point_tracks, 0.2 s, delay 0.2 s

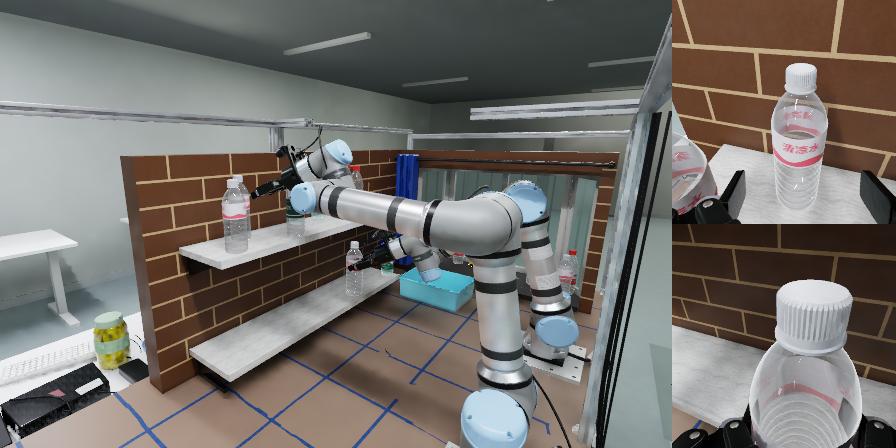R 63 163 1382, -87 36 33, 27 -21 94, 65. L -239 -93 1106, -84 33 44, 39 -20 90, 88. Camera 774, 0 -97 -22
0: (379.7, 255.3, 1.343)
1: (349.4, 268.9, 1.342)
2: (354.3, 261.9, 1.422)
10: (289.8, 179.9, 1.054)
11: (269.8, 192.5, 1.155)
12: (249.9, 196.8, 1.058)

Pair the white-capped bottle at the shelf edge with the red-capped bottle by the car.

0: (381.2, 254.1, 1.342)
1: (352.0, 265.9, 1.360)
2: (354.5, 262.2, 1.402)
10: (289.8, 180.0, 1.054)
11: (269.8, 192.5, 1.155)
12: (249.8, 196.9, 1.058)
